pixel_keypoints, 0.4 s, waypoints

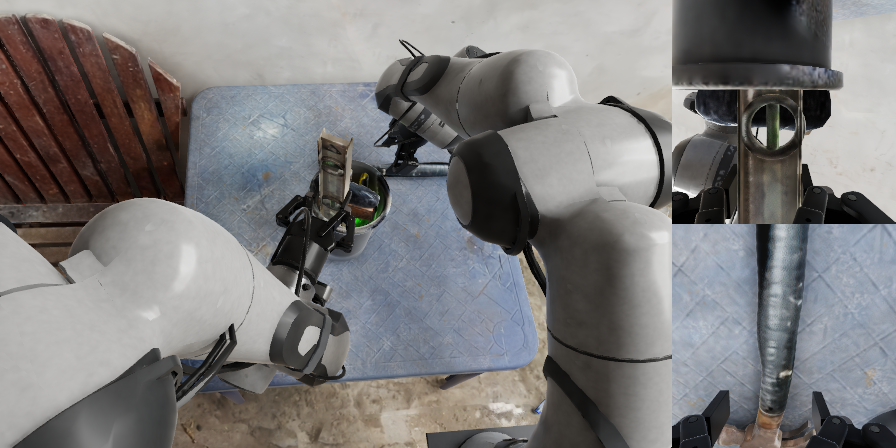R 124 -155 1108, -36 37 86, 8 93 -36, 68. L -4 -53 828, 38 -80 46, -92 -36 13, 48. Camera 1005, 5 -42 -91

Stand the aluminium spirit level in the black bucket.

R577360513550381510551424509 L470540499490451497505460503
